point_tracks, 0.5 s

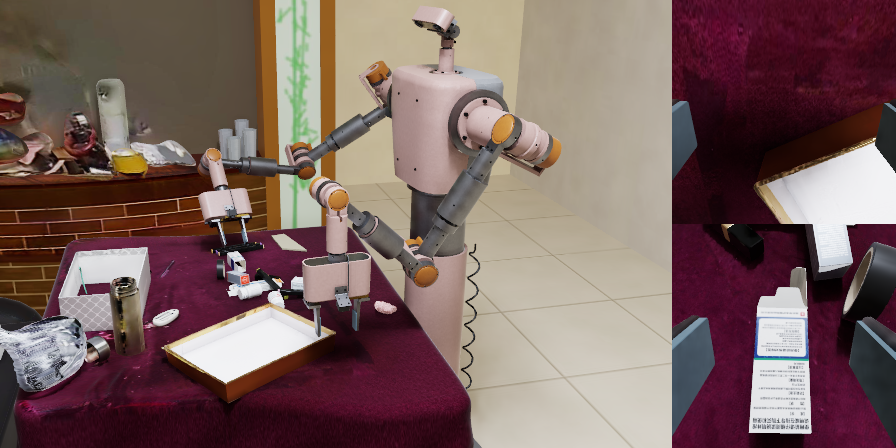R -296 49 2132, 28 89 -36, -91 12 -40, 58. L 2 223 1586, 0 95 32, -95 10 -30, 78. Camera 857, 0 -94 -34
0: (225.6, 204.8, 2.176)
1: (247.5, 239.2, 2.148)
2: (221.9, 242.7, 2.117)
10: (336.9, 275.7, 1.547)
11: (315.4, 329.9, 1.571)
12: (358.1, 323.3, 1.600)

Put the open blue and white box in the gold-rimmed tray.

0: (226.2, 219.0, 2.196)
1: (248.6, 252.1, 2.163)
2: (223.2, 256.1, 2.133)
10: (336.6, 275.6, 1.544)
11: (315.0, 329.9, 1.569)
12: (357.8, 323.4, 1.598)
